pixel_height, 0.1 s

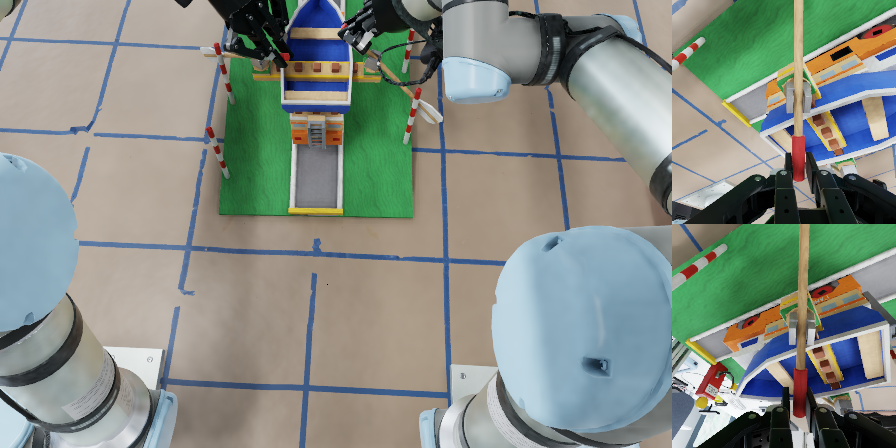R 28 633 610, -51 78 37, -46 13 -88, 18. L -78 640 562, 48 86 -16, 51 -13 85, 18. Camera 900, 1 92 39, 100 -1 0

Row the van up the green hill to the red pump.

R349030267500500500501 L284054260499495497501
